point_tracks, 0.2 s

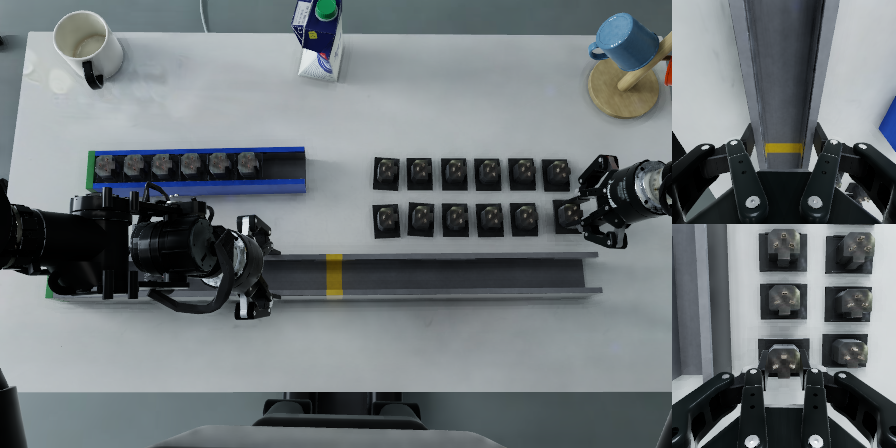R 367 -16 889, -27 19 94, -1 -98 20, 32. L -93 76 853, 30 21 93, -1 -97 23, 62. Camera 904, 1 -23 -97
0: (632.7, 194.6, 0.775)
1: (575.7, 230.2, 0.884)
2: (572.7, 197.0, 0.894)
10: (236.3, 263.2, 0.741)
11: (273.8, 247.9, 0.862)
12: (273.1, 303.3, 0.843)

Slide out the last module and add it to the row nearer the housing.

0: (626.2, 196.2, 0.783)
1: (570.2, 229.2, 0.892)
2: (567.7, 200.4, 0.901)
10: (236.4, 263.2, 0.741)
11: (273.9, 250.1, 0.861)
12: (273.3, 300.7, 0.844)
